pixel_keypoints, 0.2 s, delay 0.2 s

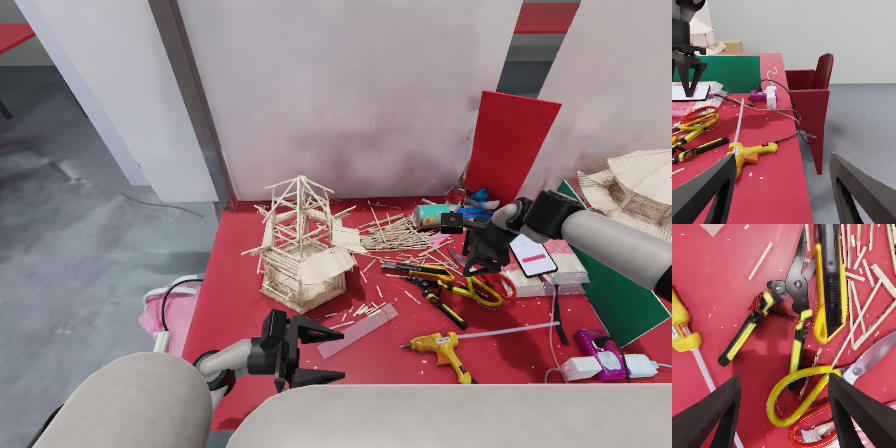R 287 84 723, -25 62 74, 23 -70 67, 54. L 2 207 526, 100 0 1, 1 72 -70, 59. Base. Camera 720, 0 -70 -72

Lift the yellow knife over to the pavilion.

R665508500631580497630536503 L426696500501737497501658503 B519504500
